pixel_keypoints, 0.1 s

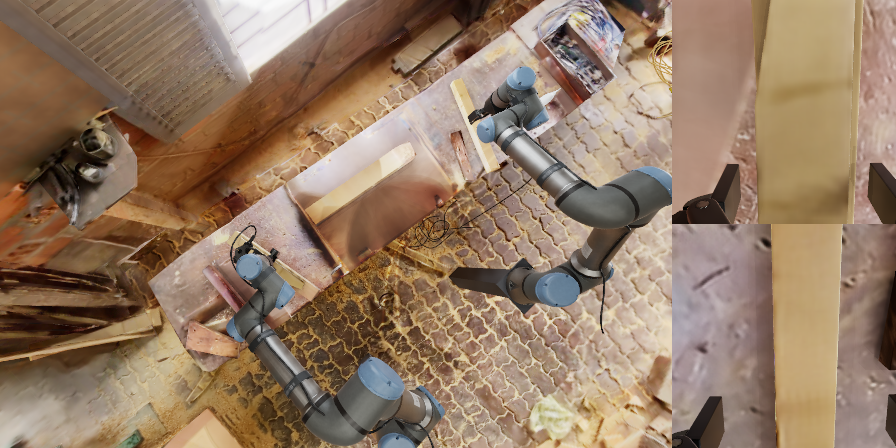R 594 -430 1352, 0 11 99, -94 34 -4, 88. L -258 161 1275, -1 11 99, 58 -81 10, 72. Camera 1370, 0 -12 -99

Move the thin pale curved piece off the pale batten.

R657323500654339500632349500 L427562502438553500430570503
